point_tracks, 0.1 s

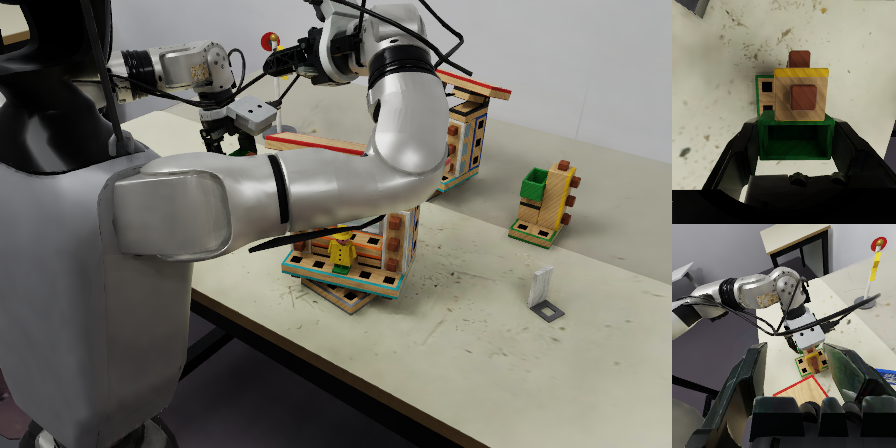R -61 -192 762, -70 -1 72, 71 -10 69, 50. L -147 -83 942, 22 87 43, -54 48 -69, 52. Camera 541, 0 -83 -55
0: (356.9, 50.5, 0.676)
1: (264.7, 66.8, 0.738)
2: (307.9, 70.9, 0.786)
10: (215.6, 94.3, 0.890)
11: (224.2, 180.0, 0.918)
12: (254.6, 160.2, 0.967)

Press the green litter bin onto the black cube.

0: (356.9, 50.4, 0.676)
1: (264.5, 66.8, 0.738)
2: (308.1, 70.9, 0.787)
10: (218.1, 97.3, 0.889)
11: (232.8, 177.1, 0.933)
12: (246.1, 168.5, 0.955)
